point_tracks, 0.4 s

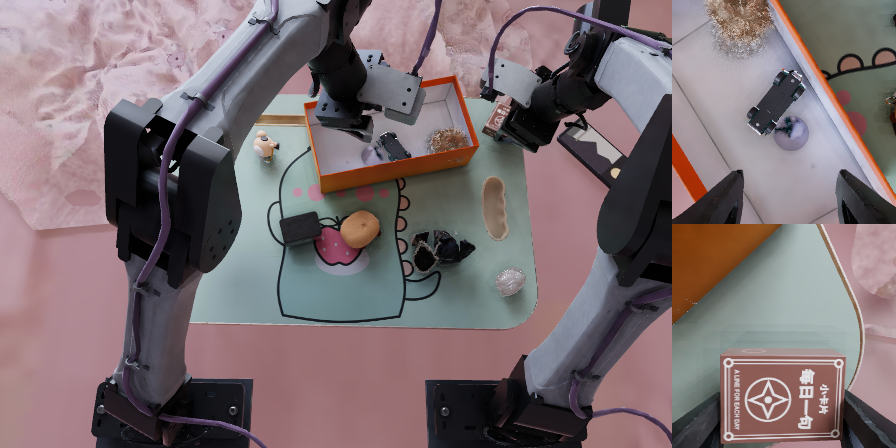R 279 -164 764, -25 8 96, 48 -86 20, 56. L 48 -148 674, 39 36 85, -33 91 -24, 47. Camera 714, 0 -30 -95
0: (561.5, 97.2, 0.648)
1: (499.0, 142.0, 0.756)
2: (517.9, 103.7, 0.771)
10: (337.5, 66.0, 0.572)
11: (362.5, 140.8, 0.666)
12: (377.1, 100.3, 0.682)

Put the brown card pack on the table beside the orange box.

0: (556.4, 100.2, 0.661)
1: (494.7, 142.9, 0.768)
2: (511.9, 107.4, 0.783)
10: (336.8, 71.6, 0.589)
11: (361.9, 146.1, 0.679)
12: (376.2, 107.8, 0.697)
